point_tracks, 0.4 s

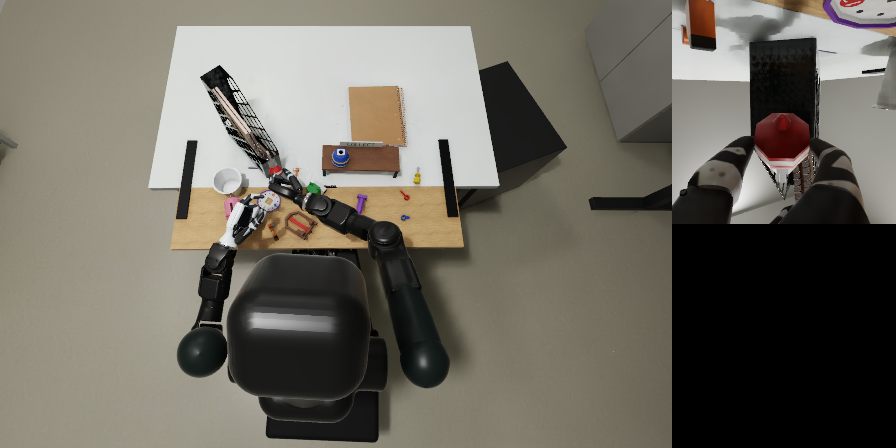R -199 -171 1139, -46 -75 47, -88 44 -16, 42, tips 9 41 211, 15 95 203, -3 55 138, -25 64 135, -47 75 135. L -206 -53 964, 73 -40 -55, -14 -88 46, 48, tips 6 41 186, 16 140 186, 25 88 133, 47 96 126, 69 107 120. Camera 1120, 1 -32 -95
0: (290.5, 198.5, 1.083)
1: (284.6, 168.8, 1.144)
2: (267.7, 176.5, 1.134)
3: (0.009, 0.041, 0.211)
4: (0.015, 0.095, 0.203)
5: (-0.003, 0.055, 0.138)
6: (-0.025, 0.064, 0.135)
7: (-0.047, 0.075, 0.135)
10: (238.4, 222.5, 1.031)
11: (262.3, 195.1, 0.980)
12: (263.3, 215.7, 0.949)
13: (0.006, 0.041, 0.186)
14: (0.016, 0.140, 0.186)
15: (0.025, 0.088, 0.133)
16: (0.047, 0.096, 0.126)
17: (0.069, 0.107, 0.120)

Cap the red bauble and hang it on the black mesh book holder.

0: (291.7, 200.8, 1.094)
1: (280.0, 174.0, 1.153)
2: (274.6, 176.5, 1.149)
3: (0.009, 0.040, 0.211)
4: (0.014, 0.095, 0.203)
10: (238.4, 222.5, 1.031)
11: (262.3, 194.2, 0.981)
12: (263.4, 216.7, 0.947)
14: (0.016, 0.139, 0.186)
